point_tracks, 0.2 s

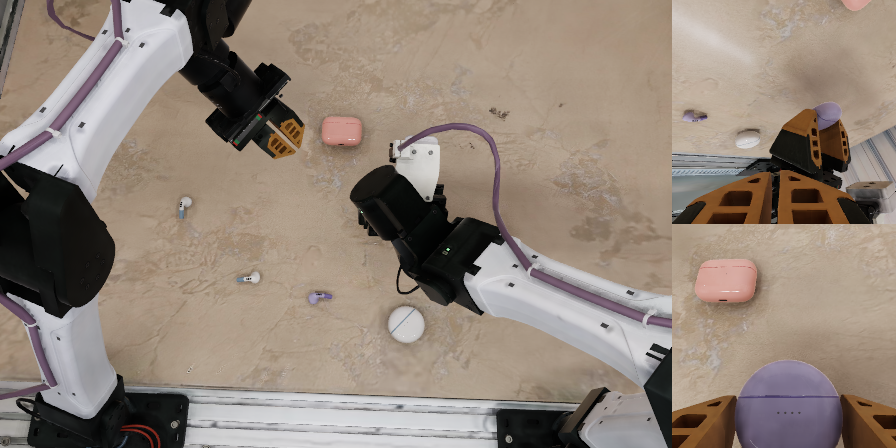R 80 -45 784, -8 -43 90, 99 3 11, 49. L -57 -99 708, 54 49 69, 69 -73 -2, 0. Camera 802, 1 -31 -95
0: (412.5, 229.6, 0.676)
1: (369.6, 190.0, 0.780)
2: (419.4, 191.7, 0.787)
10: (224.9, 79.3, 0.626)
11: (295.6, 138.0, 0.708)
12: (284.5, 149.9, 0.708)

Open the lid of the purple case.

0: (400.1, 234.0, 0.667)
1: (336.7, 192.2, 0.752)
2: (379.4, 179.8, 0.768)
10: (224.8, 79.3, 0.626)
11: (295.6, 137.9, 0.708)
12: (284.5, 149.8, 0.708)
